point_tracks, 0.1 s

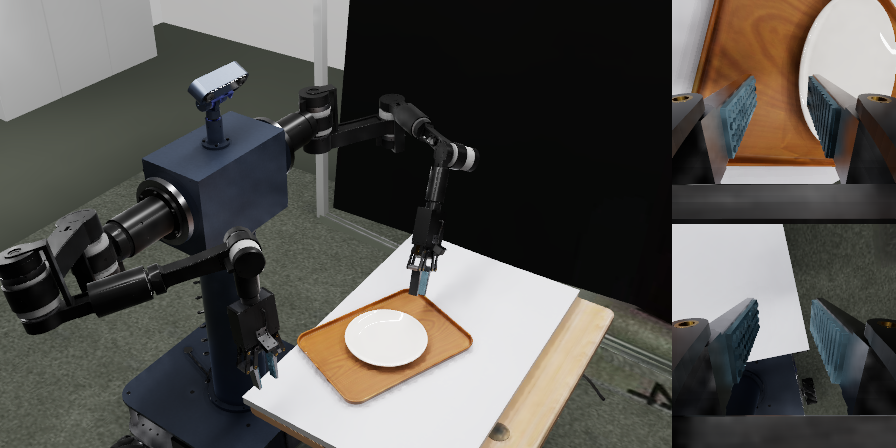R -153 330 1634, 10 86 50, -74 40 -54, 36. L 206 165 1898, -18 98 4, -53 -6 -85, 36. Base. Camera 1280, 0 -83 -56
0: (256.7, 333.1, 1.573)
1: (275.2, 370.0, 1.649)
2: (254.8, 383.3, 1.618)
10: (426.7, 242.6, 1.893)
11: (413.1, 289.7, 1.875)
12: (422.7, 289.3, 1.922)
base: (0.000, 0.000, 0.000)

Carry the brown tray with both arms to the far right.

0: (276.4, 322.7, 1.609)
1: (296.1, 360.5, 1.680)
2: (274.8, 373.0, 1.651)
10: (433.9, 244.2, 1.873)
11: (421.2, 292.3, 1.874)
12: (434.7, 289.2, 1.916)
